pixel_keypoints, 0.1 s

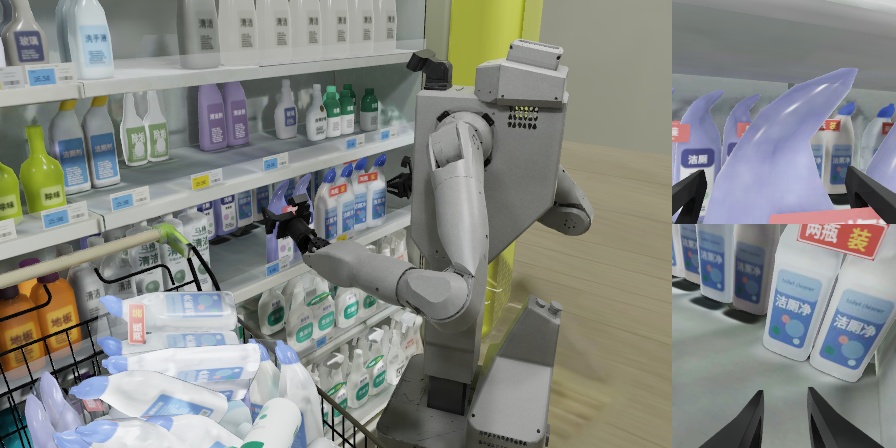R 183 -136 2133, -92 4 40, 33 -49 81, 27. L -165 -49 1674, -57 -61 55, 80 -25 55, 87. Camera 1031, 0 -94 -34

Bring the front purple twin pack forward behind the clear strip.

R582441500 L471518487465473490430487486
